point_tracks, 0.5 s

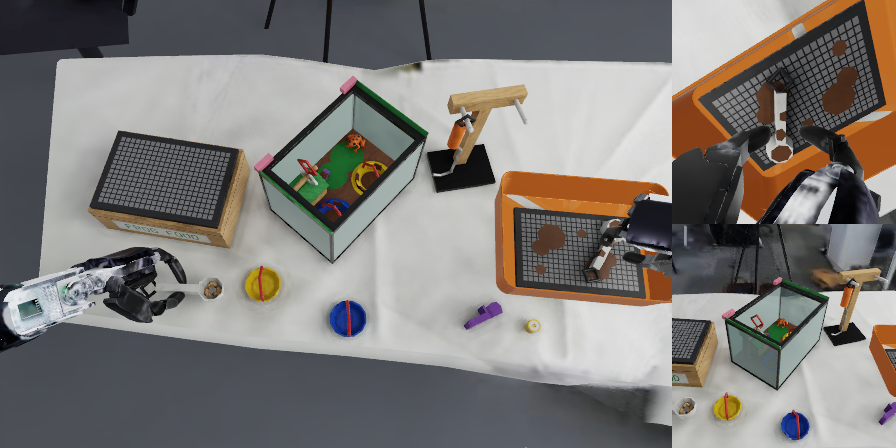R 409 38 741, -11 22 97, -82 -58 4, 26, tips 20 2 148, 13 50 146, 0 30 93, -13 21 91, -33 33 92. L -218 92 728, 81 24 54, 3 -93 38, 8, tips 18 19 146, 29 54 135, 28 31 78, 40 30 74, 52 31 72. Camera 770, 0 -37 -93
0: (680.8, 234.1, 0.624)
1: (630.9, 259.4, 0.740)
2: (604.6, 241.2, 0.742)
3: (0.020, 0.002, 0.148)
4: (0.013, 0.050, 0.146)
5: (0.000, 0.030, 0.093)
6: (-0.013, 0.021, 0.091)
7: (-0.033, 0.033, 0.092)
10: (93.7, 272.1, 0.664)
11: (184.5, 278.6, 0.734)
12: (181.7, 297.8, 0.723)
13: (0.018, 0.019, 0.146)
14: (0.029, 0.054, 0.135)
15: (0.028, 0.031, 0.078)
16: (0.040, 0.030, 0.074)
17: (0.052, 0.031, 0.072)

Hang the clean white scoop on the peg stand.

0: (680.7, 234.1, 0.625)
1: (632.1, 260.2, 0.740)
2: (603.3, 240.4, 0.742)
10: (111.3, 275.7, 0.649)
11: (201.7, 276.1, 0.721)
12: (201.7, 289.9, 0.714)
